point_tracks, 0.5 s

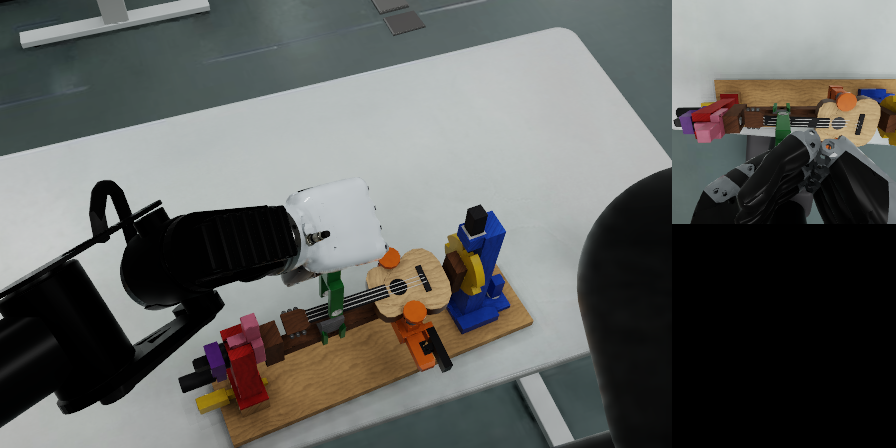R 373 74 950, -36 82 44, -76 -53 37, 33, tips -46 122 179, -51 177 197, -52 124 145, -72 130 134, -91 136 124. L -3 44 738, -1 55 84, 92 -32 22, 14, tips 52 116 185, 55 168 195, 55 125 144, 76 130 135, 96 133 126. Camera 858, 0 -58 -82
0: (671.1, 203.6, 0.898)
1: (638.3, 291.3, 0.940)
2: (601.5, 268.6, 0.960)
3: (-0.046, 0.122, 0.179)
4: (-0.051, 0.177, 0.197)
5: (-0.052, 0.124, 0.145)
6: (-0.072, 0.130, 0.134)
7: (-0.091, 0.136, 0.124)
10: (333.8, 199.4, 0.637)
11: (347.9, 261.7, 0.742)
12: (317.4, 272.8, 0.734)
13: (0.052, 0.116, 0.185)
14: (0.055, 0.168, 0.195)
15: (0.055, 0.125, 0.144)
16: (0.076, 0.130, 0.135)
17: (0.096, 0.133, 0.126)

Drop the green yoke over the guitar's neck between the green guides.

0: (671.2, 203.9, 0.898)
1: (640.3, 292.7, 0.939)
2: (599.8, 267.7, 0.961)
4: (-0.051, 0.176, 0.197)
10: (340.3, 218.3, 0.631)
11: (343.9, 273.9, 0.737)
12: (326.0, 280.8, 0.733)
